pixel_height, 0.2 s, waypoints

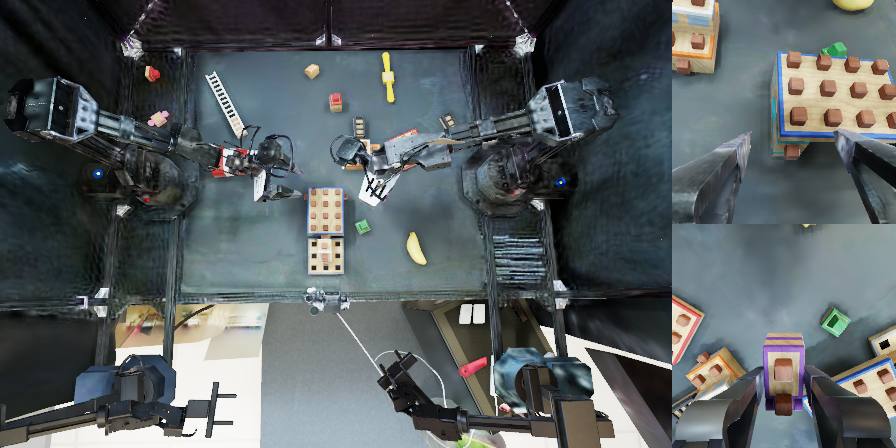R 109 898 260, -3 100 0, -51 -2 -86, 31. L -92 932 283, 85 52 -12, 0 -23 -97, 55. Camera 1035, 1 98 19, 100 -1 0

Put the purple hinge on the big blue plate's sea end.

R366189133500521496489 L297183095500499502499
